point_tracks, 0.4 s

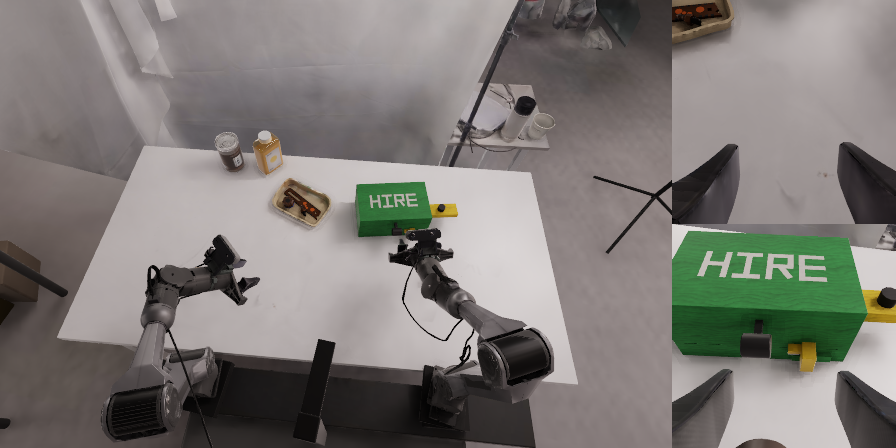R 214 52 1038, -7 -41 91, 100 -7 4, 60. L -223 123 959, 56 -1 83, 61 68 -40, 55. Camera 1059, 1 -51 -86
0: (426.6, 265.2, 0.929)
1: (399.7, 243.9, 1.036)
2: (428.7, 241.9, 1.040)
10: (207.7, 278.6, 0.859)
11: (255.3, 283.6, 0.943)
12: (239.9, 261.9, 0.974)

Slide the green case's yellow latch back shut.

done
